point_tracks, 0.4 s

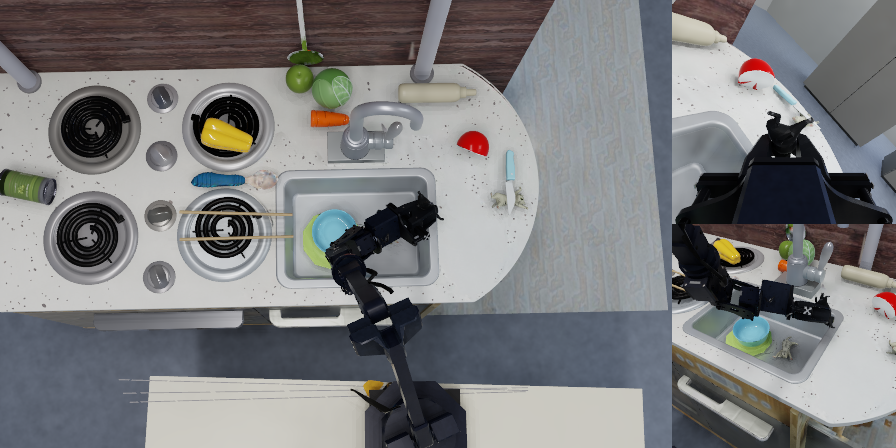R 138 -18 1295, 83 -45 32, 53 48 -70, 21. Camera 1321, -1 -19 -98
0: (360.9, 247.4, 1.257)
1: (416.4, 206.0, 1.310)
2: (432.4, 218.5, 1.281)

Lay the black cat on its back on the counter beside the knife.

0: (382.5, 231.8, 1.281)
1: (451.5, 203.1, 1.306)
2: (459.0, 223.4, 1.294)
